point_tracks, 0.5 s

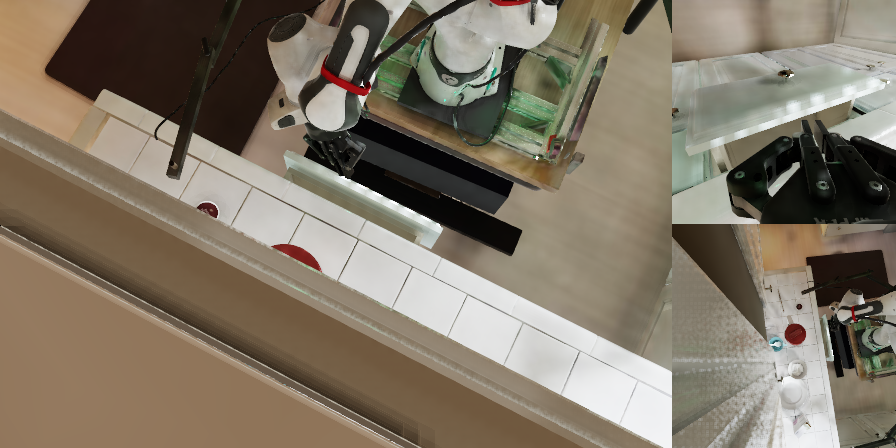R 17 -103 1586, 28 61 74, 78 30 -55, 12. Camera 1516, 0 -22 -98
0: (326.8, 125.6, 1.498)
1: (338.5, 167.6, 1.595)
2: (351.6, 172.0, 1.578)

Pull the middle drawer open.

0: (311.8, 148.6, 1.512)
1: (324.1, 187.6, 1.611)
2: (337.3, 192.3, 1.594)
